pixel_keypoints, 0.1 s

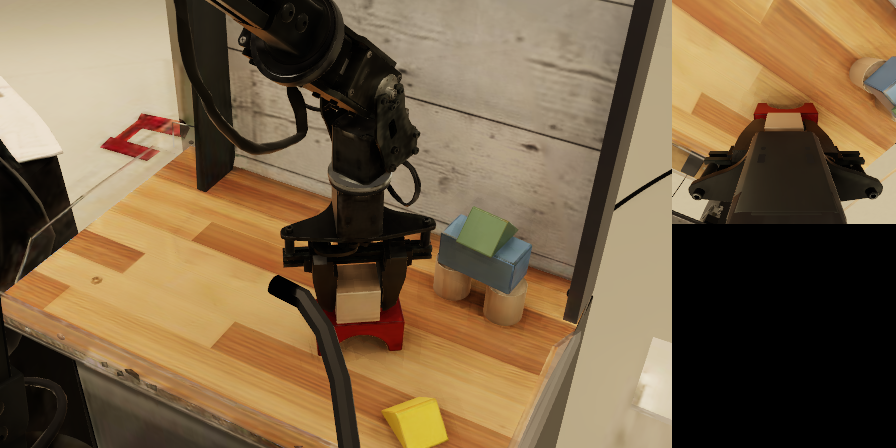R 14 44 601, 0 78 63, 100 -6 7, 30. Camera 456, 0 -79 -62

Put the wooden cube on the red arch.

R525378499476600497567591500
